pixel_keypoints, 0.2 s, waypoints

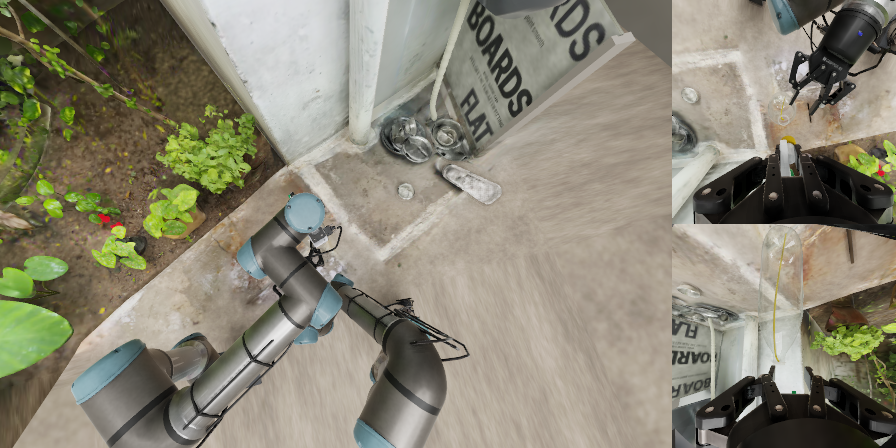R -116 62 838, -8 -90 44, -100 8 -3, 52. L -106 -27 751, -16 -1 99, -85 51 -13, 24. Camera 1196, 0 -19 -98

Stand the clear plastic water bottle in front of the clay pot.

R472579510486529509462529512 L472490498468493501473488496
